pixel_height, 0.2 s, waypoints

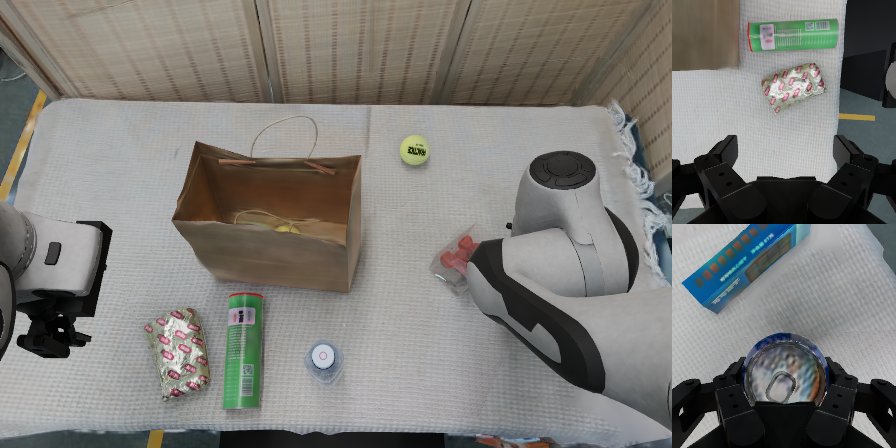R 341 770 208, 24 96 -17, -56 -1 -83, 63. L -307 571 135, 0 100 0, -1 0 -100, 85. Camera 906, 1 92 39, 100 -1 0

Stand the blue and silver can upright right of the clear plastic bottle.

R496335136502506502501 L090302334499499500500
